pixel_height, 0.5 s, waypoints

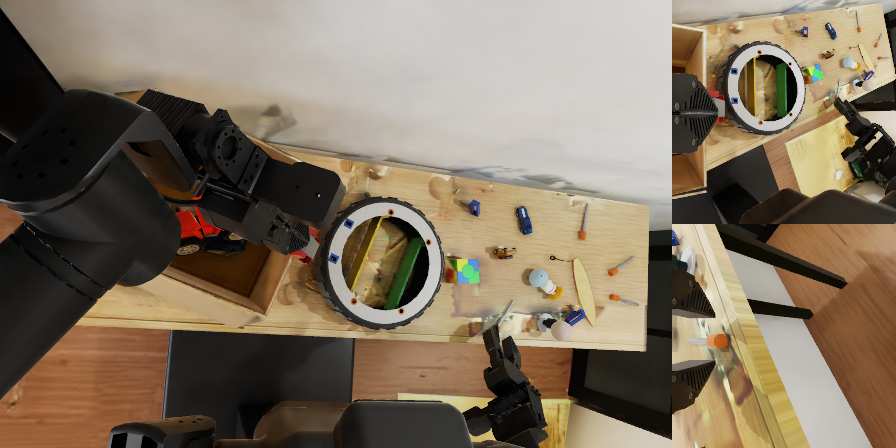R 690 985 -184, 43 74 51, -77 1 63, 41. L 120 600 28, 52 82 -24, -42 0 -91, 0. Camera 1019, 28 96 7, 96 -28 0

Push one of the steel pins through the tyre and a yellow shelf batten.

R500332025500500500501 L296236419500500500500
